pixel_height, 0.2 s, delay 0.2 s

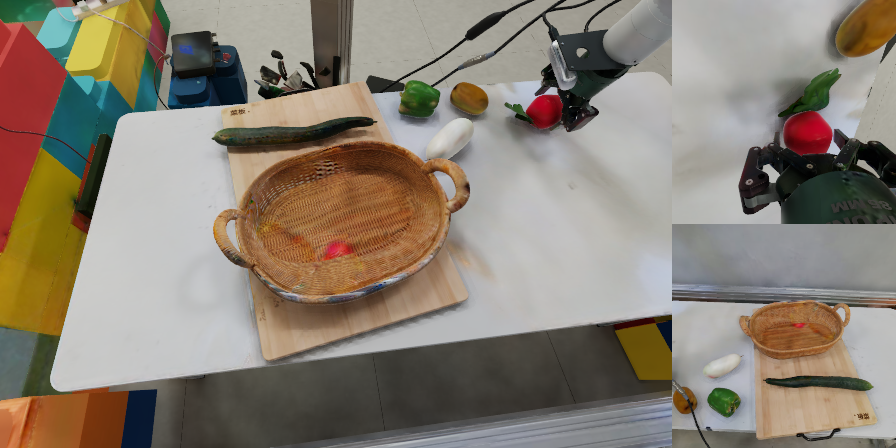R 491 525 558, 4 95 30, -28 -27 92, 88. Camera 555, 0 89 45, 100 -1 0

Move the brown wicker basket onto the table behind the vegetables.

R551105053500500500501
